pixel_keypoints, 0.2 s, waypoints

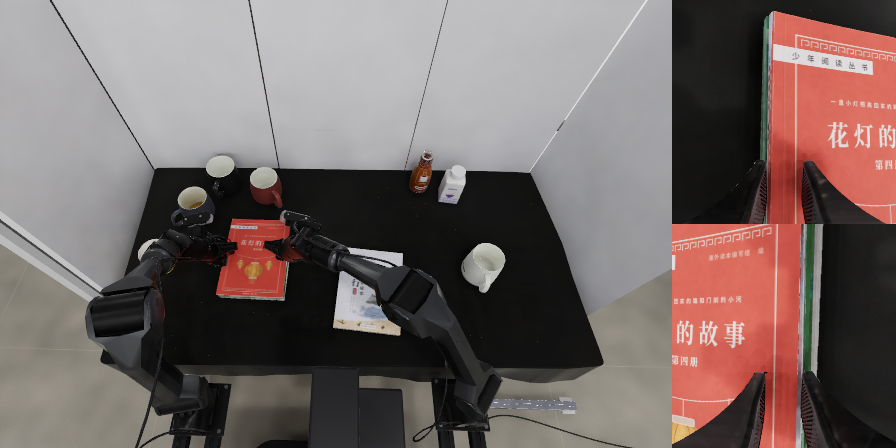R -136 76 1035, -35 14 93, 92 22 31, 19. L -294 70 1041, 31 8 95, 94 -14 -30, 20. Camera 970, 1 -52 -85

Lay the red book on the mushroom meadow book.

R463534495447540498459543495 L360537496394538497385540495
